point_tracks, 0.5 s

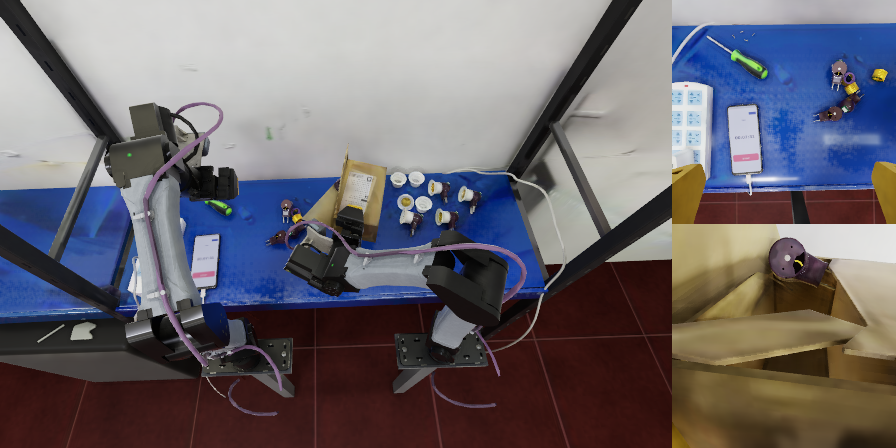R 44 -4 846, 32 -72 62, 2 -65 -76, 84. L -270 -72 731, 1 6 100, 100 -4 -1, 93. Camera 890, -2 -51 -86
0: (338.8, 261.8, 0.772)
1: (353.3, 235.8, 0.885)
2: (356.1, 207.4, 0.806)
10: (178.2, 177.9, 0.612)
11: (232.1, 187.6, 0.731)
12: (177.5, 190.1, 0.732)

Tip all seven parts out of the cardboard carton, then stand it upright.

0: (340.2, 261.6, 0.763)
1: (355.0, 232.3, 0.871)
2: (358.6, 206.8, 0.793)
10: (178.2, 177.9, 0.612)
11: (232.1, 187.6, 0.731)
12: (177.5, 190.0, 0.732)
